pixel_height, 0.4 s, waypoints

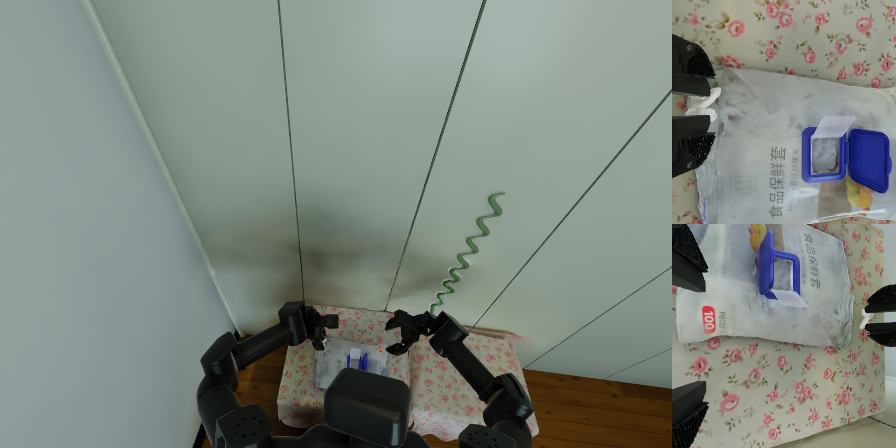R 251 1212 508, -61 79 5, 9 0 100, 77. L -17 1230 503, 31 95 -2, -9 1 -100, 18. Camera 1306, 2 71 70, 100 -3 0

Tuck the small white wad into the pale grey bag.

R385340094500500500499 L344355096499500497482
